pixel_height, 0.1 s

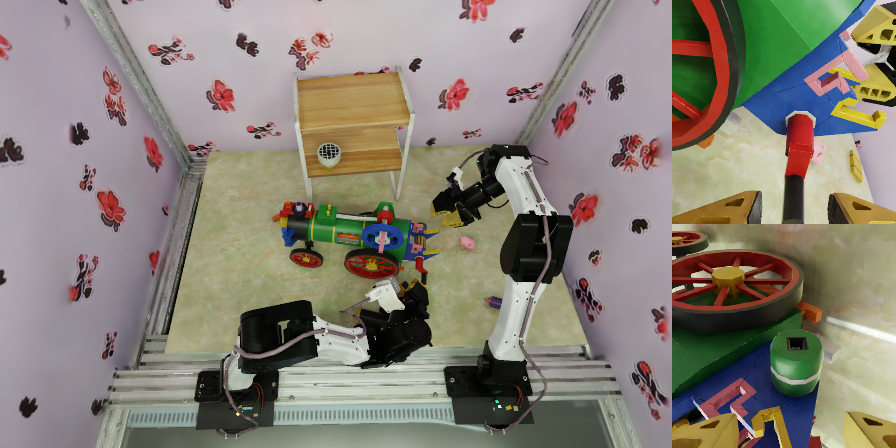R 256 807 513, -70 70 -13, 71 70 -7, 44. L 167 836 338, 33 20 92, 67 -74 -8, 30. Camera 961, -2 85 53, 100 2 0

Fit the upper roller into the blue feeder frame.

R439218154498501500501 L416289134499505497501
